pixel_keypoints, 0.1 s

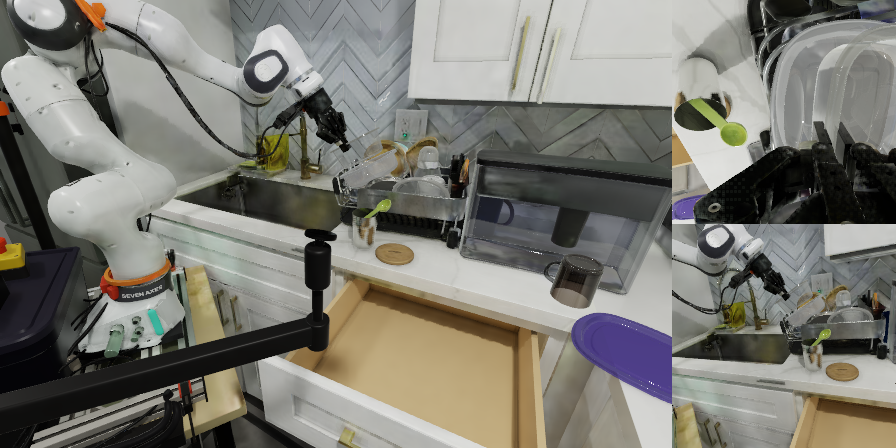R 27 -222 903, 56 76 33, 44 -61 66, 9. Camera 664, 0 -91 -42

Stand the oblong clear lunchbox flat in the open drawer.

R482320438504383448507378442
